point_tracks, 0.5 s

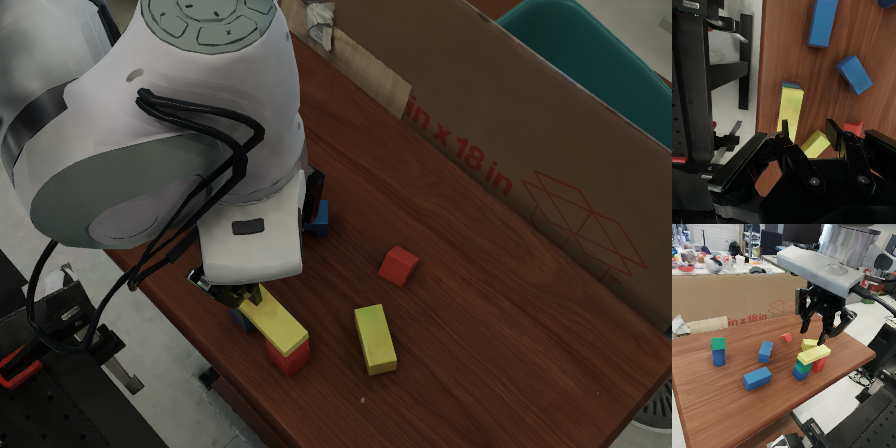R -59 42 746, 2 46 89, 61 -71 35, 49. Camera 792, 0 -48 -88
0: (254.9, 206.4, 0.639)
1: (244.1, 299.7, 0.733)
2: (293.7, 243.3, 0.758)

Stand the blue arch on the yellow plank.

0: (290.0, 127.6, 0.730)
1: (294.9, 232.1, 0.817)
2: (297.0, 163.8, 0.855)
